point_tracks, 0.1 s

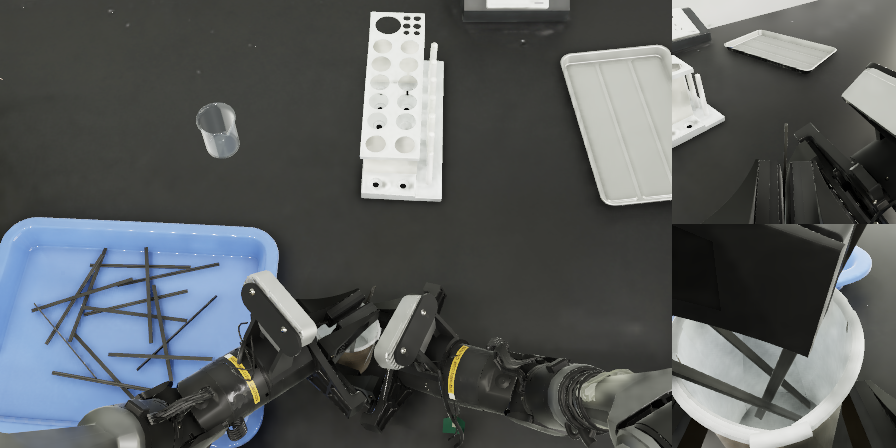R 17 127 865, -80 -14 58, 45 -78 43, 54. L 22 84 802, 76 -42 49, 63 67 -39, 1. Camera 862, -4 -48 -87
0: (452.0, 371.3, 0.796)
1: (336.5, 373.5, 0.849)
2: (367.0, 314.7, 0.881)
10: (259.9, 371.0, 0.743)
11: (365.0, 316.8, 0.798)
12: (351.5, 301.6, 0.806)

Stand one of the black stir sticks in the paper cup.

0: (452.1, 371.5, 0.796)
1: (336.7, 373.5, 0.849)
2: (367.1, 315.0, 0.881)
10: (260.2, 368.4, 0.741)
11: (367.3, 310.3, 0.789)
12: (354.3, 295.7, 0.797)
